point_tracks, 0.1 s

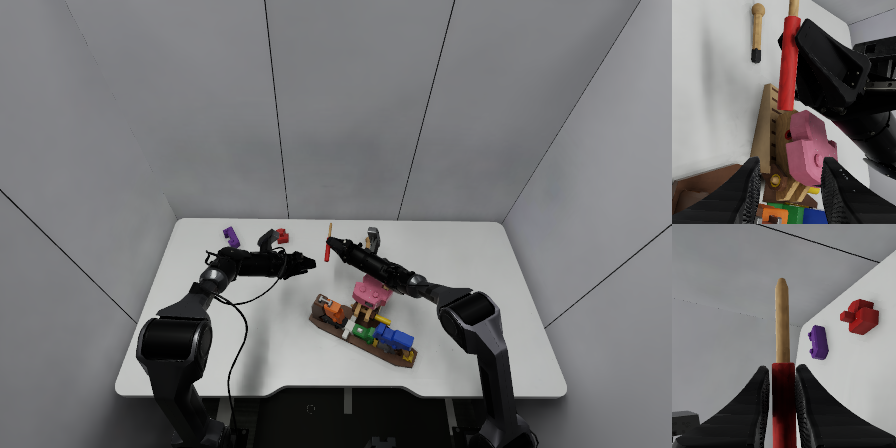R -11 54 1001, -80 -42 44, 22 48 85, 12. L -76 112 923, 78 10 62, 61 -40 -69, 32. Camera 970, 2 -63 -77
0: (367.0, 261.8, 0.948)
1: (331.1, 240.2, 0.987)
2: (333.6, 244.9, 1.014)
10: (267.1, 264.7, 0.848)
11: (312.9, 262.8, 0.905)
12: (302.3, 268.9, 0.941)

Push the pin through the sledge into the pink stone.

0: (365.3, 264.4, 0.941)
1: (328.6, 244.2, 0.981)
2: (330.0, 247.3, 0.998)
10: (267.1, 264.8, 0.848)
11: (312.9, 262.9, 0.905)
12: (302.3, 268.9, 0.941)
